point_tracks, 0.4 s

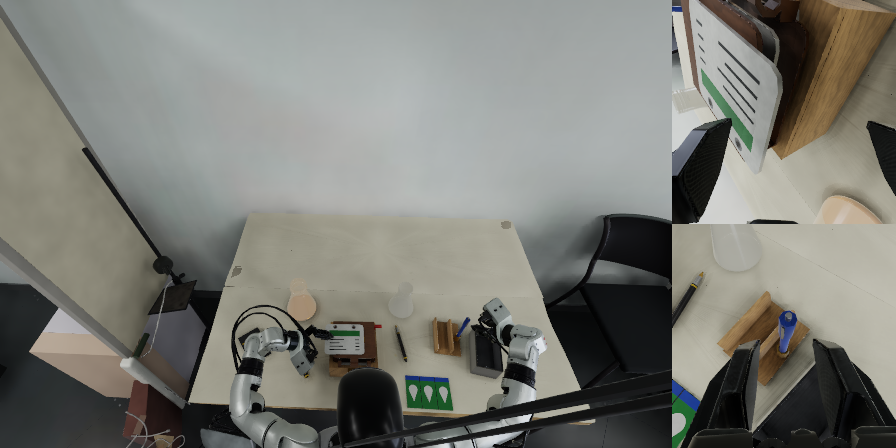R 415 291 965, -36 3 93, 86 -38 34, 32. L -43 359 993, 71 31 63, -64 65 40, 83. Camera 1077, -1 -68 -73
0: (514.1, 335.7, 0.853)
1: (472.2, 328.4, 0.956)
2: (484.9, 319.7, 0.974)
10: (289.4, 340.3, 0.918)
11: (310.9, 352.5, 1.014)
12: (332.5, 334.9, 0.973)

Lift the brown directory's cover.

0: (514.2, 335.7, 0.853)
1: (472.3, 328.4, 0.956)
2: (485.1, 319.7, 0.974)
10: (285.2, 360.5, 0.908)
11: (321.3, 356.1, 0.995)
12: (328.1, 337.9, 0.929)
